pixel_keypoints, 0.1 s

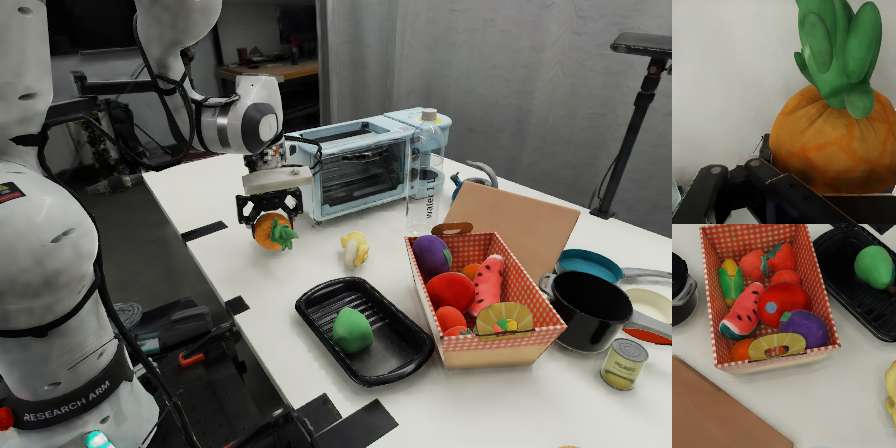R -145 22 915, 2 88 48, -94 17 -28, 81. Camera 512, -4 -87 -50

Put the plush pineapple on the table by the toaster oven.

R434443510454509505427517519
